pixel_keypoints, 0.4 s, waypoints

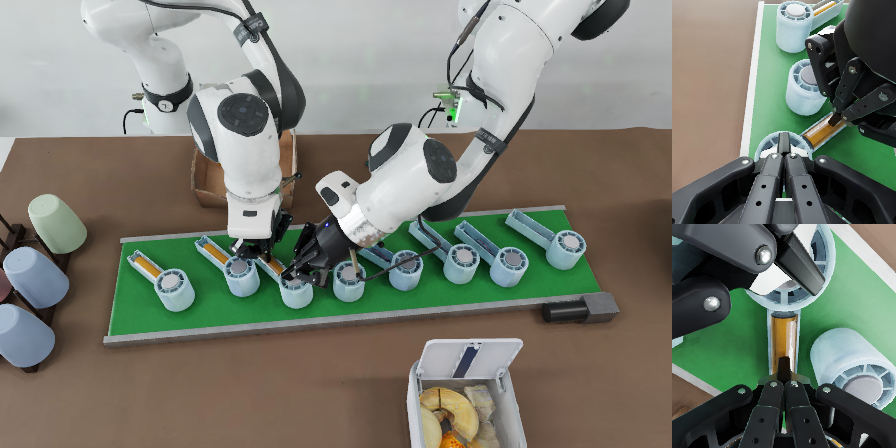R -132 59 964, -2 60 80, -72 55 -43, 0. L -81 88 903, -66 52 55, -12 -79 60, 0. Camera 880, 2 -59 -80

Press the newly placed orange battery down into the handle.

R424497524433550520427557523 L502527513458571513458582517
